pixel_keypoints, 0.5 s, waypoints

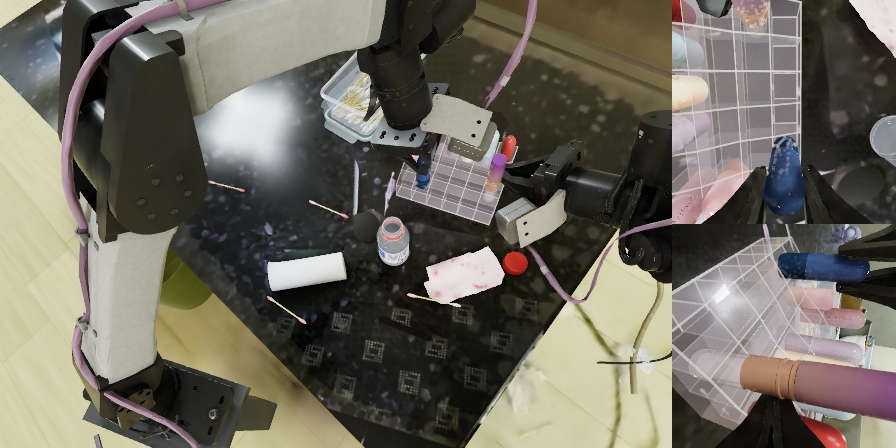R 229 -70 547, -62 -33 71, -40 -64 -65, 0. L 120 -86 545, 37 53 76, -43 83 -36, 19. Camera 554, -15 -45 -88

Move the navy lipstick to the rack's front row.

R760479523670456530668439533 L565312519582425519588403511
